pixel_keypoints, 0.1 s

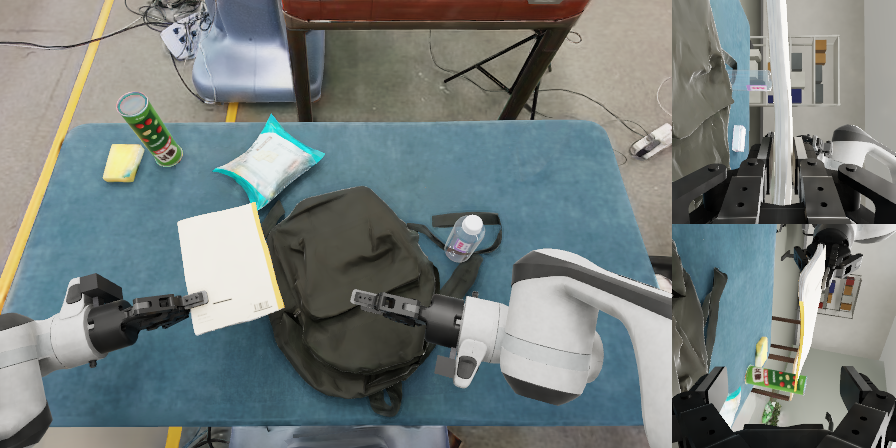R 44 126 658, -94 -17 31, -24 -32 -92, 75. L -229 127 665, 95 -27 16, 4 -40 -92, 13. Camera 867, -1 -40 -92

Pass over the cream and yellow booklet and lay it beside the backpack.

R622643469552628485538610482 L263648512337622518341625500
